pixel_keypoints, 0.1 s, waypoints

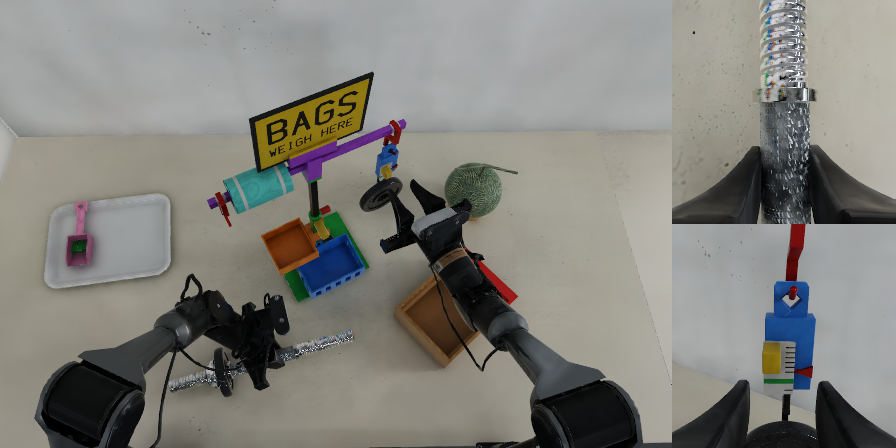R 118 -52 885, -46 -78 42, 89 -42 18, 37. L -114 250 980, 43 51 75, 24 73 -64, 25. Camera 1046, 0 -43 -90

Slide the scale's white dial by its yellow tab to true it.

R604537495553462493579443492 L404664500441705508439690492
